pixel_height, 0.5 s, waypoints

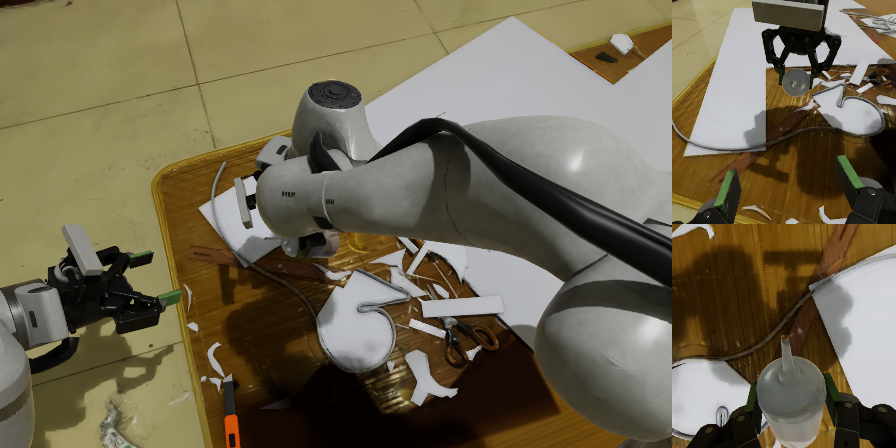R -69 808 444, -20 98 -8, -35 0 94, 58. L -267 735 341, 71 47 52, 63 -10 -77, 88. Camera 936, 0 86 51, 100 0 0

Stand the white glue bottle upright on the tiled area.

R258255142472500573460 L215277123519534491500
